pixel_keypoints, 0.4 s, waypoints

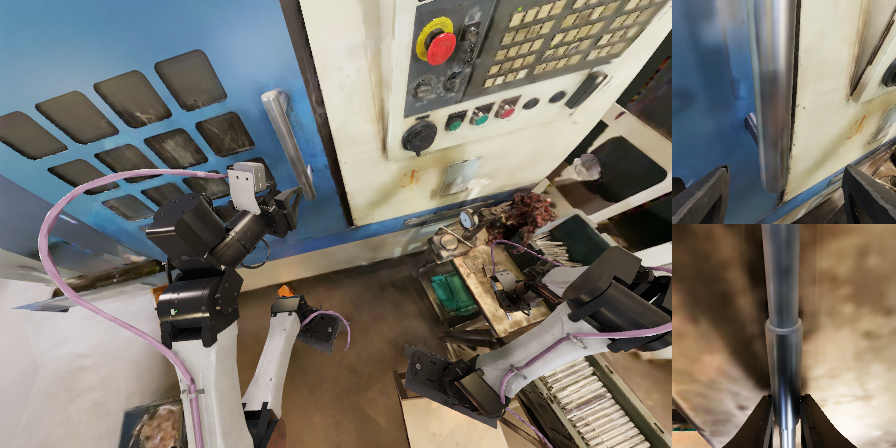R 573 276 739, 19 55 81, 98 -19 -10, 13. L -102 -66 431, 43 -68 59, 89 20 -41, 59. Camera 890, -17 -42 -89

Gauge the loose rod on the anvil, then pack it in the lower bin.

R690602463668619466674618468 L408514501466455498433445503
